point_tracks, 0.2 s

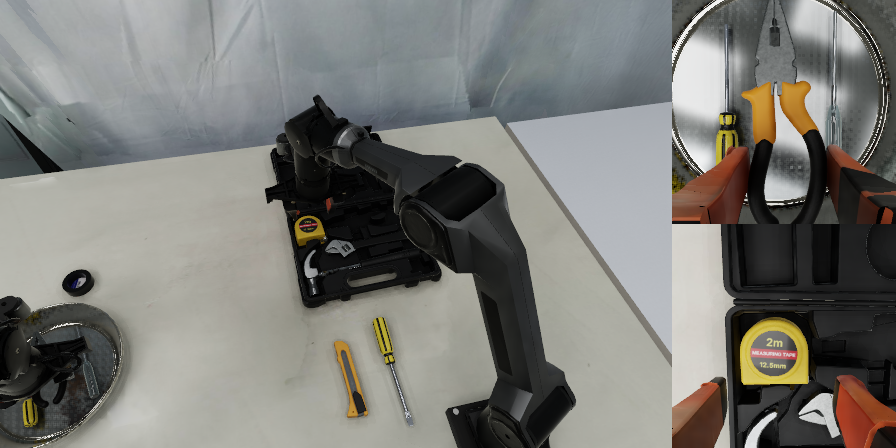R -46 -29 814, -6 49 87, 97 -17 17, 62. L -428 231 638, -15 45 88, 85 -39 34, 47. Camera 717, 2 -62 -78
0: (312.8, 170.7, 0.710)
1: (290.4, 212.5, 0.807)
2: (332.9, 205.3, 0.821)
10: (4.5, 366.9, 0.532)
11: (71.5, 367.9, 0.650)
12: (22.5, 391.4, 0.627)

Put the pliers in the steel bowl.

0: (312.9, 170.7, 0.710)
1: (290.3, 212.5, 0.807)
2: (333.3, 205.4, 0.821)
10: (11.2, 371.0, 0.546)
11: (59.5, 376.1, 0.657)
12: (44.0, 383.6, 0.650)
